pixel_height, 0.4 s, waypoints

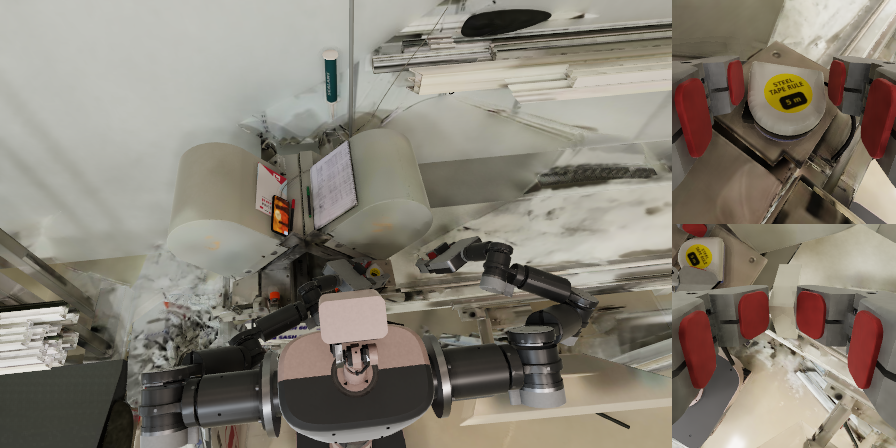R 284 1292 705, -29 87 40, 81 0 59, 16. L 120 1401 723, 56 67 49, 66 0 -76, 77. Camera 1428, -2 83 56, 100 3 0

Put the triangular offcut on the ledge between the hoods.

R425260136 L375269056499500500502
